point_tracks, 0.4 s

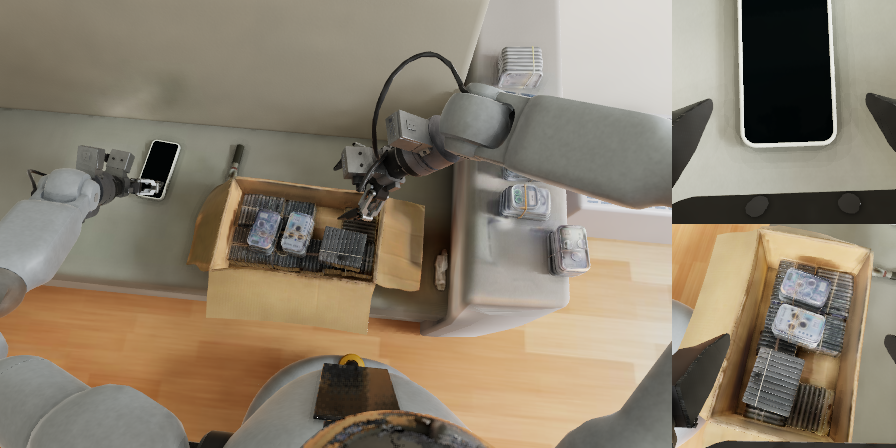R 2 -55 815, -64 28 71, -7 -95 31, 97. L -491 -112 1141, 9 -19 98, 98 18 -6, 97. Camera 1101, 0 -31 -95
0: (384.0, 169.9, 0.730)
1: (339.4, 224.2, 0.797)
2: (334.6, 165.1, 0.833)
10: (117.9, 184.9, 1.024)
11: (166.5, 184.2, 1.138)
12: (123.0, 176.2, 1.145)

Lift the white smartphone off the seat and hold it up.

0: (384.1, 169.9, 0.730)
1: (339.4, 224.5, 0.797)
2: (334.6, 164.6, 0.833)
10: (122.2, 183.9, 1.041)
11: (169.8, 183.2, 1.155)
12: (126.8, 175.3, 1.162)
